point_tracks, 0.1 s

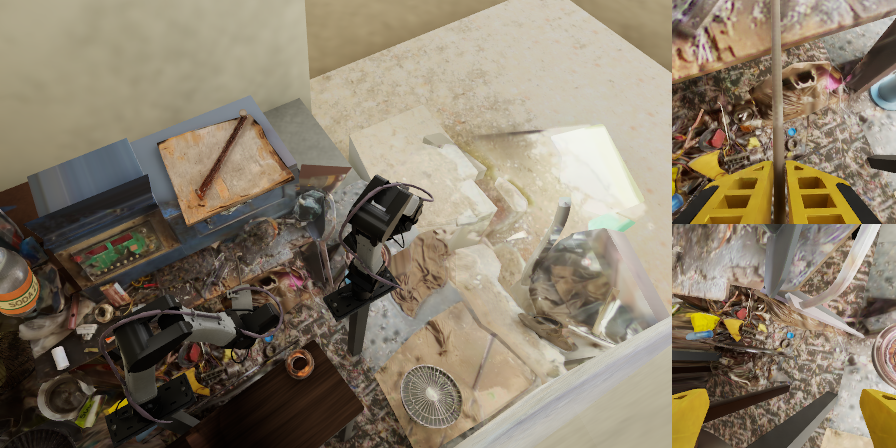R 57 44 1362, -69 26 68, 60 -32 73, 94. L -259 252 1304, -19 -15 97, 97 -18 16, 7. Camera 1256, 0 -51 -86
0: (385.8, 228.3, 1.281)
1: (343.9, 245.5, 1.321)
2: (365.5, 232.2, 1.404)
10: (244.9, 328.1, 1.188)
11: (249.9, 311.4, 1.306)
12: (240.5, 313.4, 1.302)

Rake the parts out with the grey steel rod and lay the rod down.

10: (244.7, 326.9, 1.192)
11: (247.1, 309.8, 1.309)
12: (240.1, 311.3, 1.306)
